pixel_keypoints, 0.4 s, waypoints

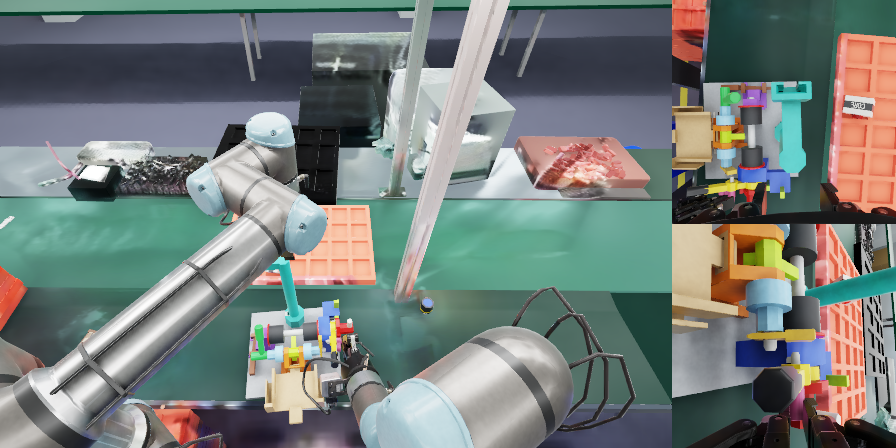R 25 303 917, -19 -20 96, -3 -98 -21, 14. L -105 53 815, 1 67 74, -7 -74 67, 48. Camera 974, 0 -68 -73

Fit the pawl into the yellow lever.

R521717502510689503510663500 L448480500454520497454551503
